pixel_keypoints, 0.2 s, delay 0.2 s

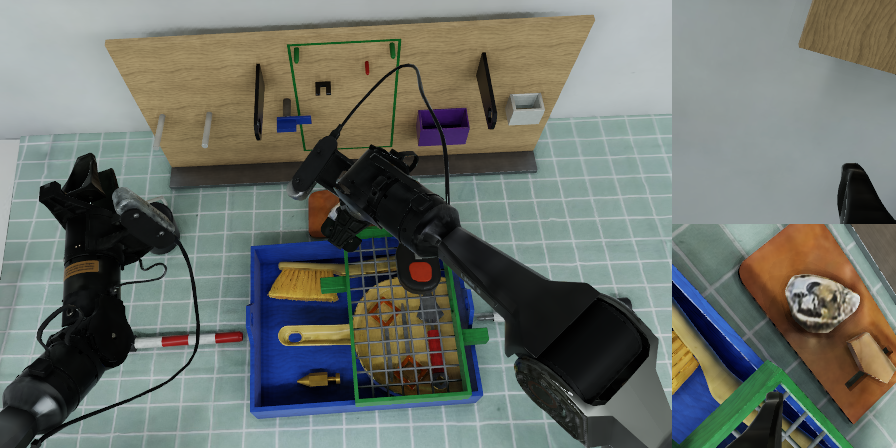R 39 -28 815, 2 7 100, 58 -82 4, 87. L -289 -64 696, -19 -85 49, 31 43 85, 28. Camera 858, -4 -45 -89

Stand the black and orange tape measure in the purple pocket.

R543505462545561472534441464 L260552500276437503247404497
